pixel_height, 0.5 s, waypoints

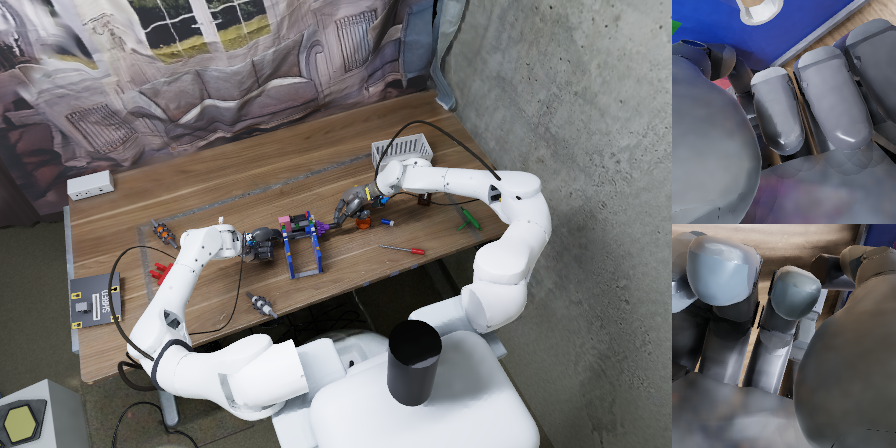R 5 1166 771, -45 62 -65, 4 -70 -71, 14, tips -45 -154 229, -45 -178 229, -8 -128 156, 13 -124 144, 20 -139 139. L -171 1173 733, 89 30 34, -32 95 -1, 0, tips -43 167 217, -45 171 217, -16 144 139, 0 148 130, 17 150 127. Camera 1238, 0 83 55, 100 0 0

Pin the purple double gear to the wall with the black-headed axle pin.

R335225071500500500486t500501500i500500500m500500500 L281235066500500500500t500500500
